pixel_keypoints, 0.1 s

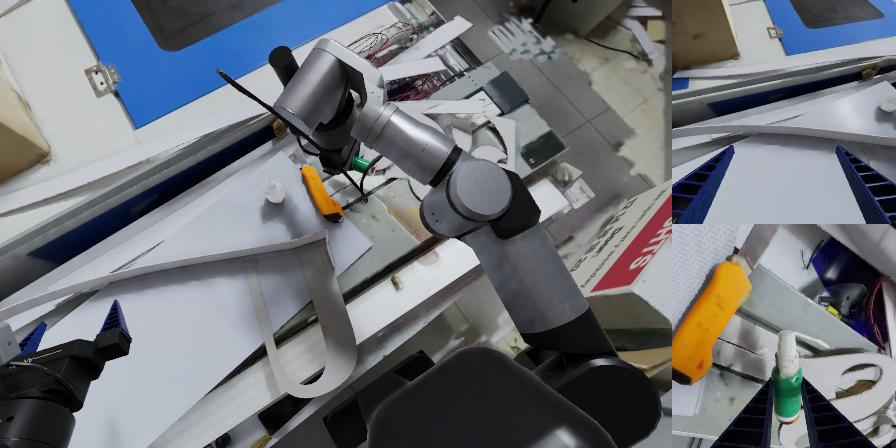R 35 -133 798, 15 21 97, 38 -91 14, 29. L -369 133 539, -23 -57 79, 96 -28 8, 103. Camera 784, 0 -30 -95

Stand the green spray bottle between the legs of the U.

R508368491514411495518399490
